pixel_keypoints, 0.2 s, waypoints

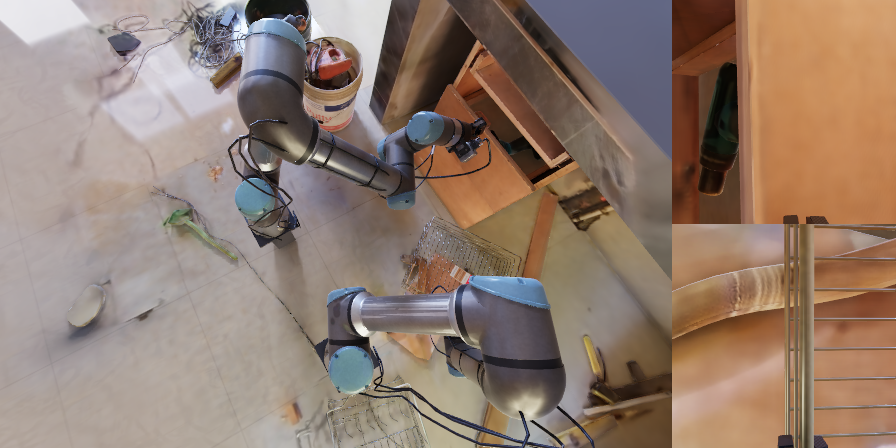R 459 339 1131, -1 27 96, 45 -86 25, 8. L 438 -271 884, 74 -12 66, -55 47 69, 7. Camera 1309, 1 -27 -96

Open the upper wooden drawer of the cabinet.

R629627456615629462616623459 L600329510625343484639324447
